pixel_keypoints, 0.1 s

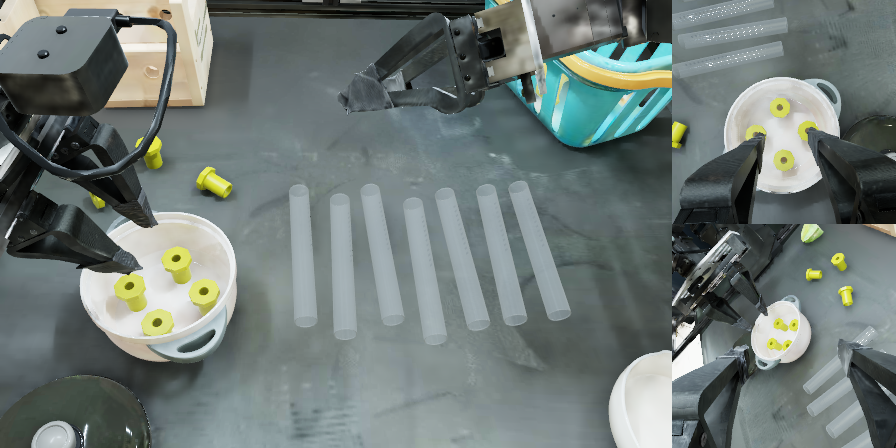R 24 -85 382, -92 18 36, 32 -21 92, 65. L -142 11 403, 57 55 61, -9 78 -62, 32. Camera 426, 2 -62 -78

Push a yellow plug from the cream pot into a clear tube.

R725232500 L141357500288565503309484496
